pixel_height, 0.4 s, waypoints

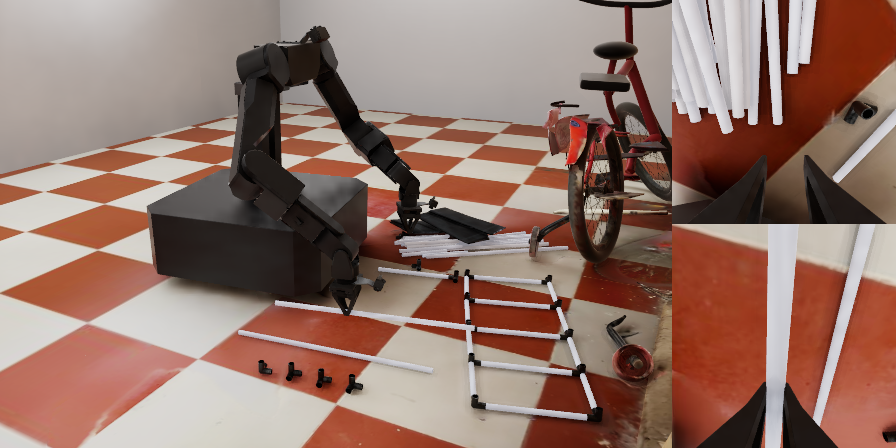R 31 785 1469, 4 100 -1, -31 0 -95, 12. L 259 767 2051, 1 100 -2, 20 -2 -98, 29. Base. Camera 878, 0 34 94, 100 0 0

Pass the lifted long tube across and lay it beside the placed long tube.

R322321046502503501488 L411239072501499499501 B500500499
